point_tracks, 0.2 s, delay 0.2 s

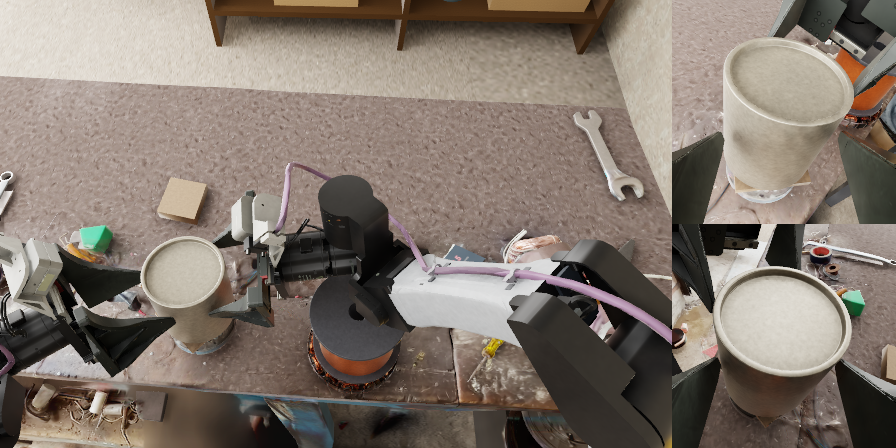R -148 66 624, -99 12 2, -10 -90 42, 87. L -228 89 610, 81 -46 37, 58 54 -61, 86. Camera 715, 0 -55 -84
0: (312.9, 265.8, 0.622)
1: (217.2, 319.3, 0.602)
2: (217.2, 237.8, 0.647)
10: (47.9, 352.4, 0.566)
11: (164.9, 326.3, 0.577)
12: (133.6, 271.5, 0.642)

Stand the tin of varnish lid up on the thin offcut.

0: (355.3, 238.5, 0.595)
1: (255.2, 291.0, 0.576)
2: (254.8, 208.0, 0.621)
10: (-21.8, 364.9, 0.523)
11: (106.1, 326.6, 0.541)
12: (70.7, 271.4, 0.601)
